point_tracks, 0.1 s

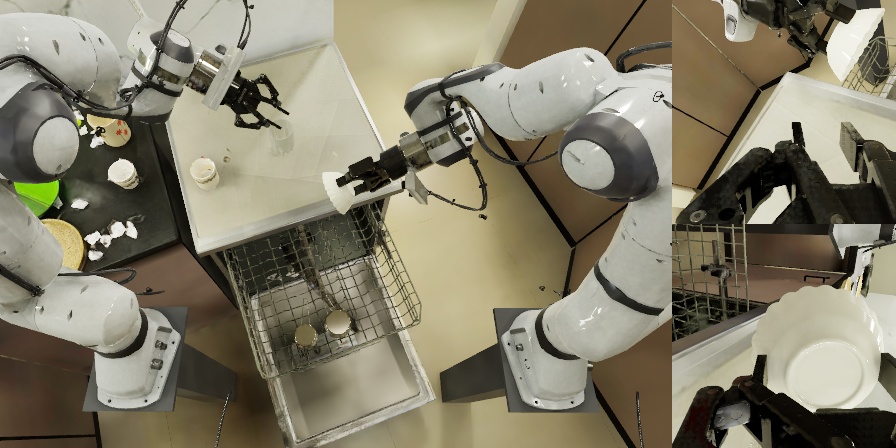R 20 -86 1074, -86 42 28, -39 -19 -90, 85. L -133 -250 1036, 80 41 44, -50 86 10, 34. Camera 1051, 0 -42 -91
0: (387.7, 166.8, 1.040)
1: (351.8, 194.4, 1.122)
2: (335.9, 183.0, 1.027)
10: (234.9, 91.4, 0.984)
11: (274.8, 128.9, 1.039)
12: (285.8, 108.8, 1.034)

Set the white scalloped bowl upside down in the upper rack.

0: (391.7, 183.4, 1.041)
1: (361.4, 210.0, 1.126)
2: (347.6, 208.7, 1.072)
10: (240.7, 83.1, 0.986)
11: (266.3, 131.6, 1.062)
12: (290.8, 100.8, 1.056)
